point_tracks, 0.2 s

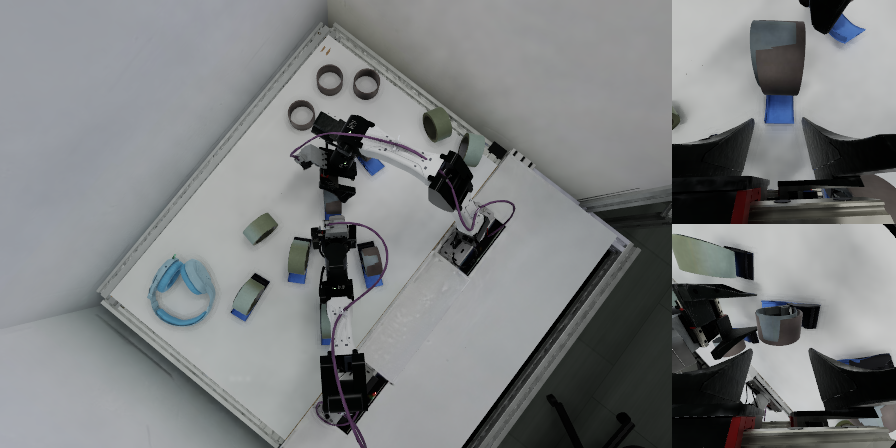R 14 -108 1075, -33 53 78, -4 -83 55, 91. L -9 9 1135, -7 -81 58, 100 -8 2, 75. Camera 1184, 1 -7 -100
0: (356.5, 158.7, 0.981)
1: (341.9, 201.9, 1.044)
2: (340.2, 172.0, 1.105)
10: (335.8, 261.4, 1.066)
11: (348.5, 225.9, 1.136)
12: (317.3, 228.3, 1.134)

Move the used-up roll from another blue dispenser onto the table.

0: (356.5, 158.8, 0.981)
1: (341.9, 202.1, 1.044)
2: (340.1, 171.9, 1.106)
10: (336.2, 260.8, 1.065)
11: (349.3, 224.7, 1.132)
12: (317.7, 227.2, 1.132)
